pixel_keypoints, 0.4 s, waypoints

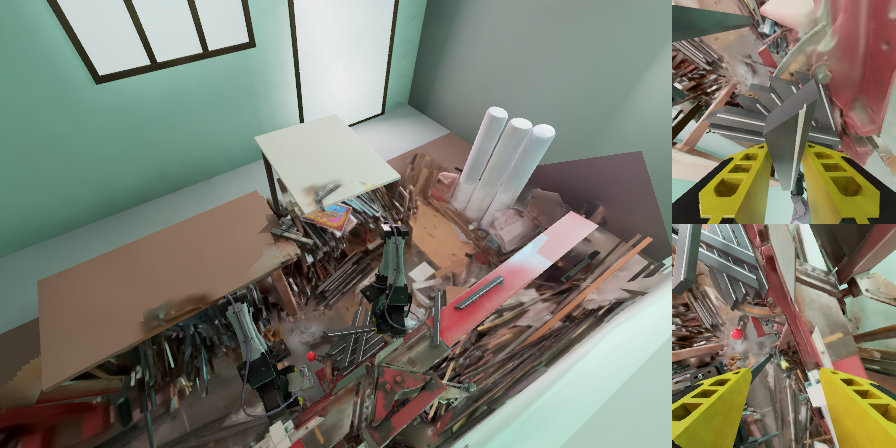R -133 563 1069, 47 49 73, 22 74 -63, 70. L 169 422 1287, -31 67 68, 14 74 -66, 28. Camera 1349, 0 -65 -76

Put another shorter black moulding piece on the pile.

R440738499460720502464766497 L552634506541657515539649500
